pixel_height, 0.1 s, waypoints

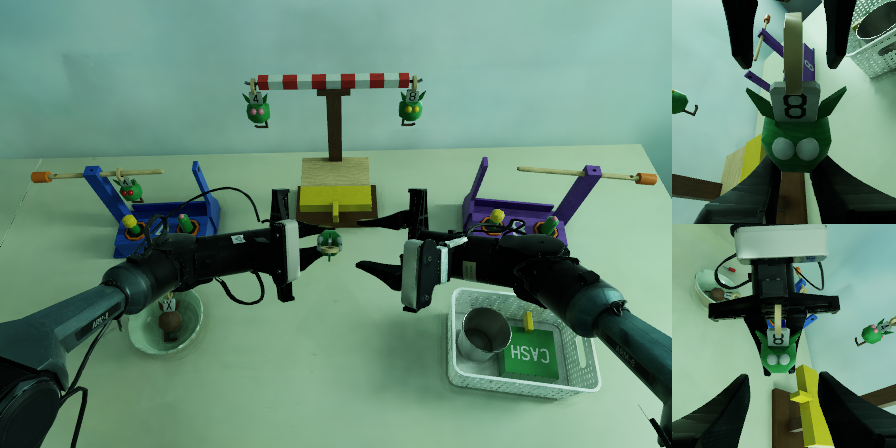R 35 525 322, -87 34 35, 3 -68 73, 53. L -27 569 359, 85 37 38, 1 70 -72, 23. Camera 766, -1 83 56, 100 2 0

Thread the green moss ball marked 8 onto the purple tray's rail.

R367244241500501501501 L329239195501502498489
